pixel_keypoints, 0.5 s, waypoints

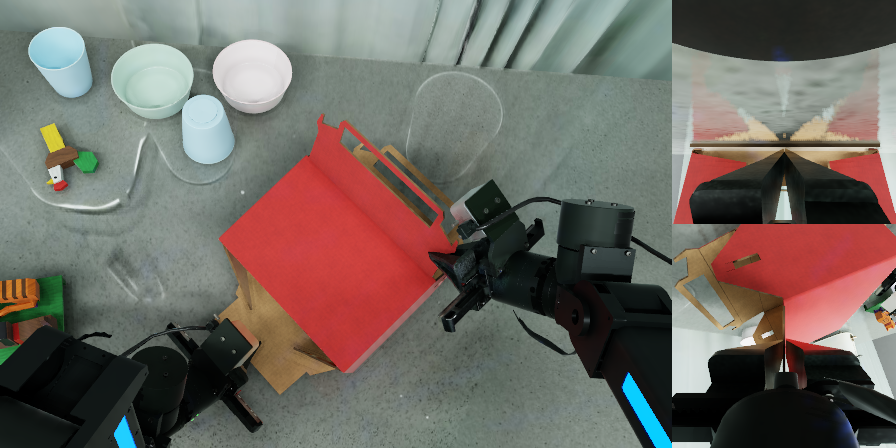R 117 38 709, -65 -17 74, -69 53 -48, 3. L -110 167 838, 57 -30 76, -68 -69 24, 0. Camera 853, 8 -40 -91

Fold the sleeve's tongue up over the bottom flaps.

R697587509609543506599557509 L337726471
